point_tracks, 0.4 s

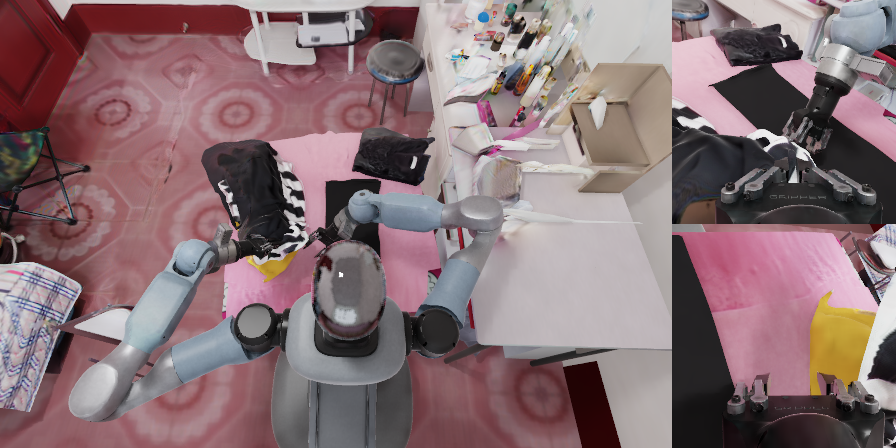R -93 102 1309, -62 53 58, -76 -59 -27, 52. L -176 58 1162, 67 -10 74, 66 54 -52, 10. Camera 1259, -1 -45 -89
0: (330.6, 235.1, 1.239)
1: (318.3, 257.4, 1.319)
2: (303.0, 246.3, 1.299)
10: (250.4, 247.4, 1.073)
11: (284.3, 244.4, 1.154)
12: (279.0, 239.2, 1.169)

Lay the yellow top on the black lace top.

0: (319.5, 240.0, 1.242)
1: (307.8, 261.9, 1.321)
2: (292.6, 251.2, 1.302)
10: (250.5, 247.4, 1.073)
11: (283.5, 243.6, 1.156)
12: (279.9, 240.1, 1.167)
